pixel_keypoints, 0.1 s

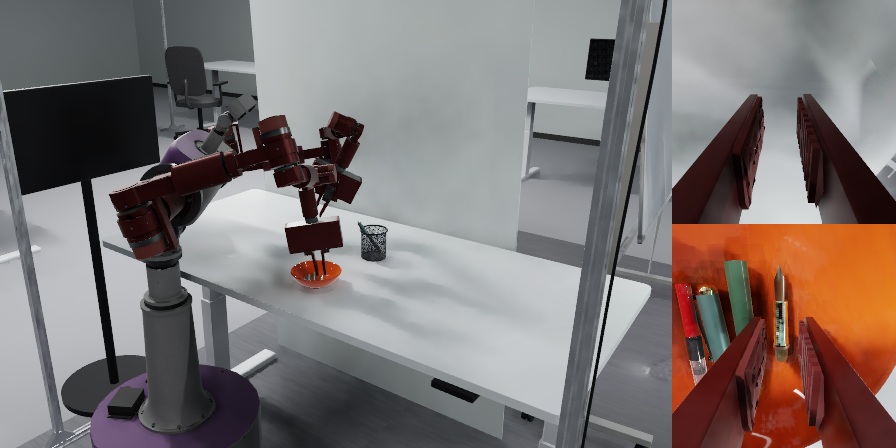R -46 140 1893, 16 93 34, 99 -14 -8, 16. L -58 -42 2016, -42 81 41, -91 -39 -16, 16. Camera 827, 0 -94 -34

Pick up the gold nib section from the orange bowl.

R479518502481574501490572502 L498434500478478500486483500
